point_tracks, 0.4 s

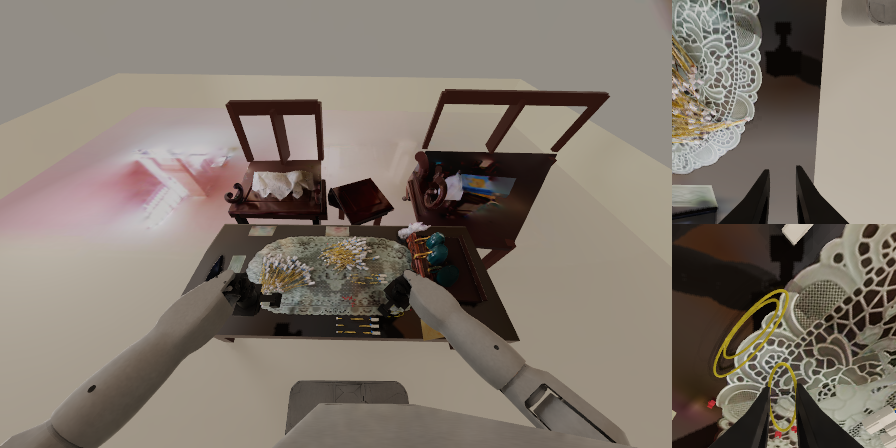R 244 329 855, 0 64 77, -67 -57 48, 17. L -280 294 712, -1 64 77, -3 77 -64, 17. Base. Camera 914, 0 -63 -78
0: (401.0, 291.0, 0.763)
1: (397.6, 305.4, 0.846)
2: (390.5, 298.8, 0.864)
10: (244.6, 295.4, 0.620)
11: (254.7, 313.4, 0.700)
12: (257.7, 302.4, 0.724)
base: (0.000, 0.000, 0.000)

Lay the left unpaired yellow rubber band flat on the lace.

0: (394.6, 288.7, 0.768)
1: (392.0, 301.8, 0.855)
2: (385.0, 297.8, 0.866)
10: (244.5, 295.3, 0.620)
11: (254.6, 313.4, 0.700)
12: (257.7, 302.3, 0.724)
